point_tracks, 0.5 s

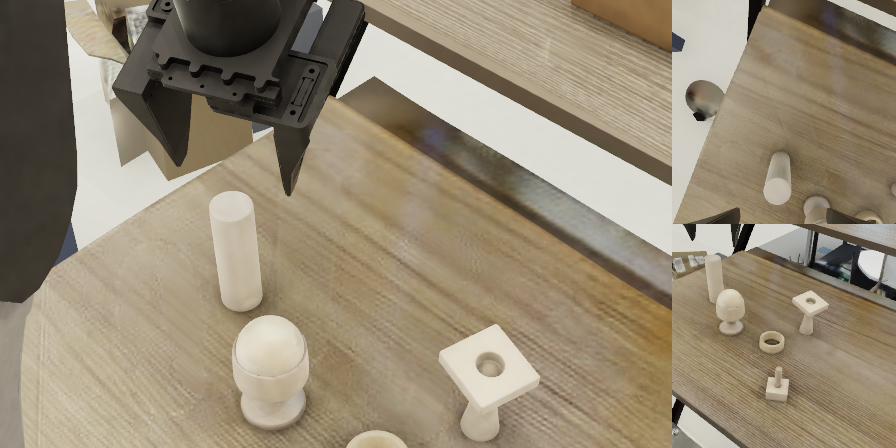R -65 -38 684, 11 49 87, 93 25 -26, 74. Camera 590, 0 -71 -71
0: (189.2, 42.8, 0.580)
1: (165.7, 146.3, 0.696)
2: (301.6, 181.8, 0.672)

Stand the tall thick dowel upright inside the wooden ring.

0: (187.3, 54.8, 0.591)
1: (160.6, 160.4, 0.705)
2: (294.5, 196.4, 0.681)
